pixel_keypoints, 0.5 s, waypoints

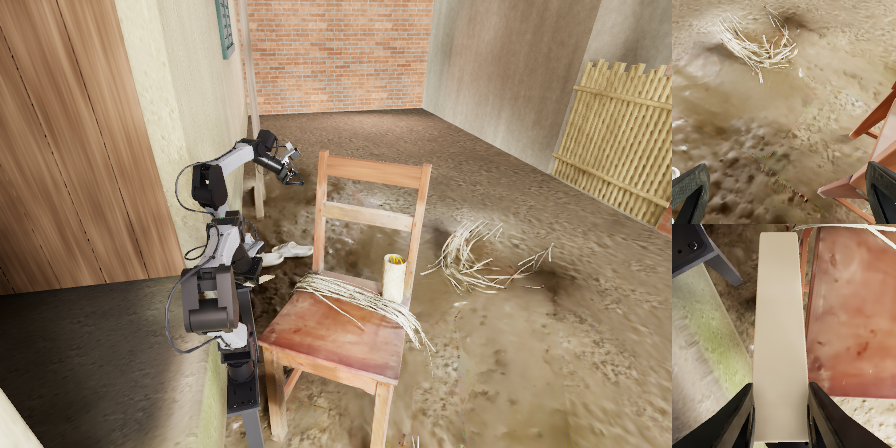R -255 171 1057, 11 66 75, 97 8 -21, 34. L -150 -185 1407, 80 38 47, 26 47 -84, 98. Camera 847, 0 -87 -50

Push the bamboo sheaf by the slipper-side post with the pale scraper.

R409554507422588503427590506 L436410500465440496460422503
